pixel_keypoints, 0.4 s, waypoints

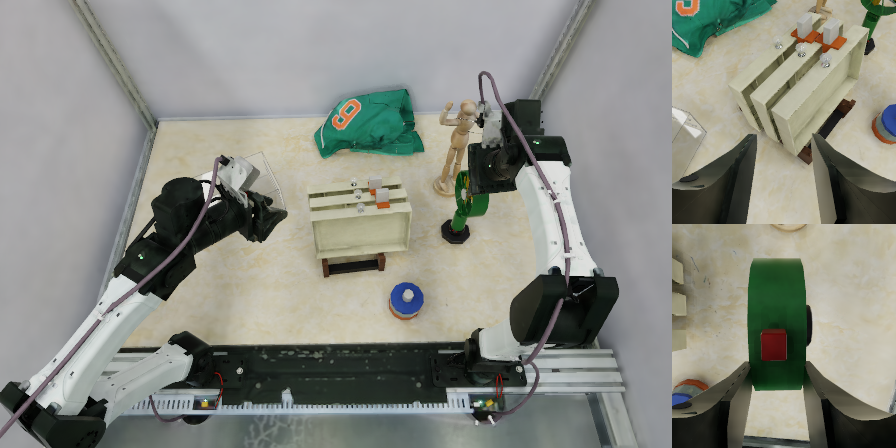R 311 -79 880, -4 -2 100, 99 -10 4, 36. L -116 -35 775, 70 -46 55, 71 56 -43, 39. Camera 952, -3 -50 -87

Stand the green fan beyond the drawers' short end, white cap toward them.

R669436494639440495649439493 L386517500450486499429459502
